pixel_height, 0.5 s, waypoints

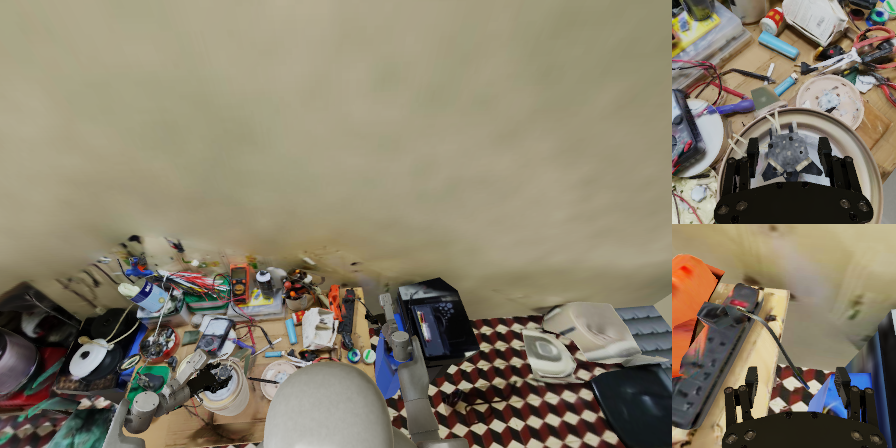R 167 1231 618, -20 58 79, 97 2 23, 69. L -373 1089 335, 48 66 58, 77 0 -64, 55. Camera 1321, 0 74 67, 100 0 0

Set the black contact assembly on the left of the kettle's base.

L222373232500500500468
